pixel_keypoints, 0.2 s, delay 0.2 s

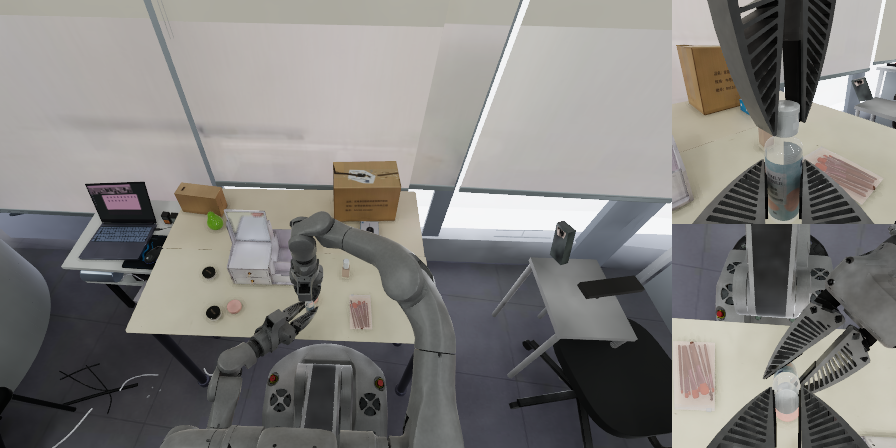R -91 246 1185, 0 64 77, -100 2 -2, 22. L -88 289 1237, 64 -35 69, 74 51 -43, 32. Camera 1264, 0 -64 -77

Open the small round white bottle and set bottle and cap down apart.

R471578487477606488468607487 L450651501479629503471618499
